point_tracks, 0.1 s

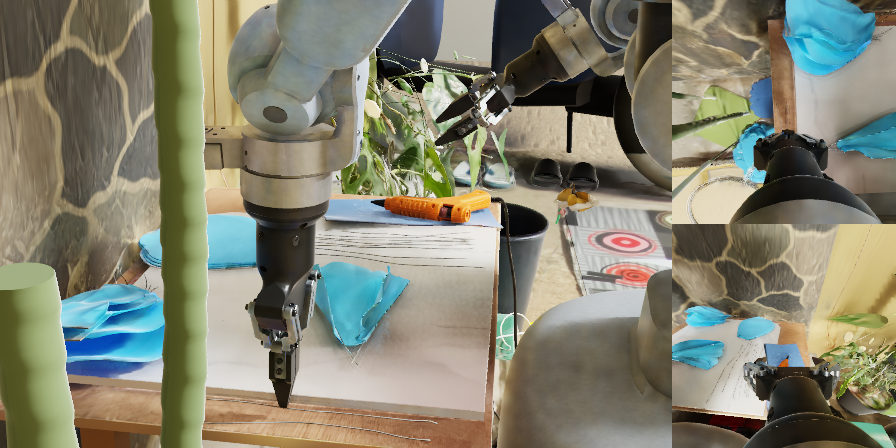R 135 -124 1304, -81 51 29, 10 -37 92, 103. L -46 153 842, -3 94 35, 24 -33 91, 1. Camera 439, 0 -94 -34
0: (510.7, 84.1, 1.269)
1: (434.8, 146.8, 1.247)
2: (435.1, 120.7, 1.361)
10: (285.0, 272.8, 0.800)
11: (286.7, 392.5, 0.851)
12: (279.9, 404.1, 0.832)

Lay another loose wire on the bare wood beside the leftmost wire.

10: (285.7, 278.9, 0.800)
11: (287.3, 398.7, 0.850)
12: (280.7, 410.1, 0.832)
